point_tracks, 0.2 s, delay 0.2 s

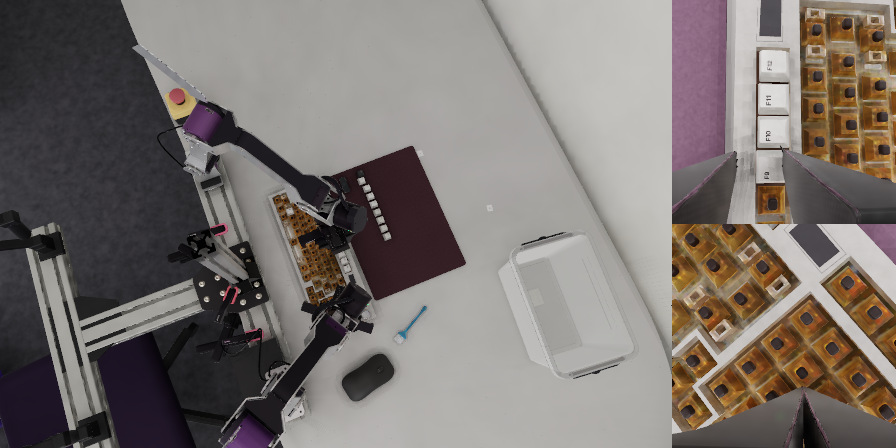R 10 209 1150, 8 -1 100, 95 30 -7, 0. L 12 51 1170, 23 50 83, -92 39 2, 23. Camera 1201, 0 -24 -97
0: (336.2, 321.0, 1.030)
1: (336.1, 308.9, 1.151)
2: (343.9, 311.5, 1.149)
10: (328.9, 220.1, 1.069)
11: (332.6, 248.2, 1.170)
12: (348.9, 241.4, 1.169)

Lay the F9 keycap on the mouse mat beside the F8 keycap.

10: (327.0, 220.1, 1.073)
11: (330.3, 247.8, 1.174)
12: (346.5, 241.1, 1.174)
